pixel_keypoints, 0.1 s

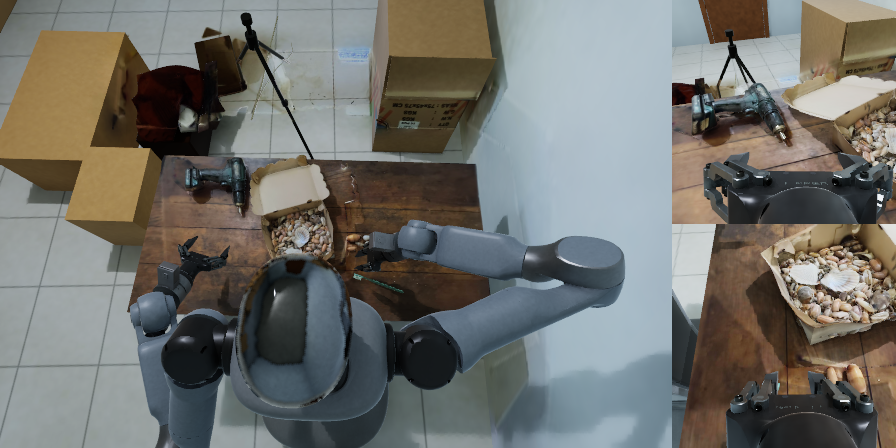R 67 122 1140, -46 28 84, 4 -94 34, 35. L -375 52 1105, 22 -54 81, 96 28 -7, 103. Camera 1211, 0 -34 -94

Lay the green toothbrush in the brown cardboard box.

R558570503535586508538565505
